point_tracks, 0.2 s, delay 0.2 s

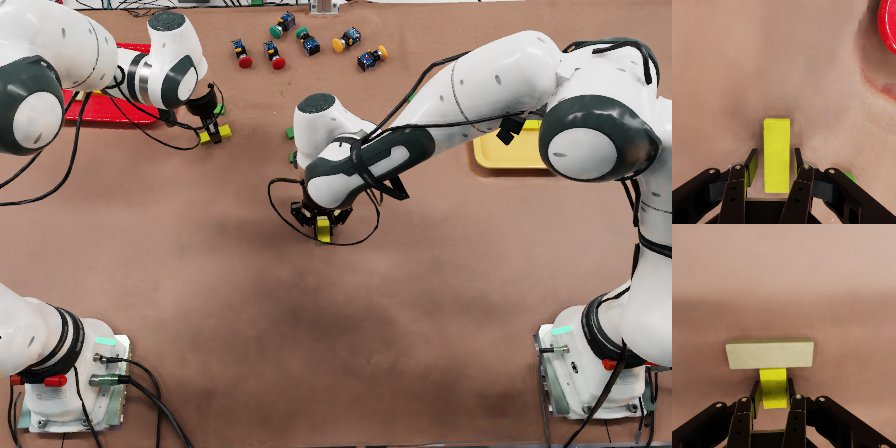R -29 15 1089, 3 64 77, 100 -4 0, 33. L -312 -233 1204, 0 41 91, -39 -84 38, 44. Camera 1016, -1 -41 -91
0: (320.8, 194.9, 0.997)
1: (311.9, 231.1, 1.089)
2: (335.0, 230.1, 1.089)
10: (201.9, 102.9, 1.095)
11: (210.6, 123.8, 1.216)
12: (217.9, 142.8, 1.192)

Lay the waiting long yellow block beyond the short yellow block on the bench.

0: (322.1, 192.2, 0.981)
1: (311.7, 229.8, 1.072)
2: (339.9, 228.3, 1.071)
10: (201.4, 102.3, 1.094)
11: (212.9, 129.8, 1.207)
12: (215.1, 135.7, 1.199)
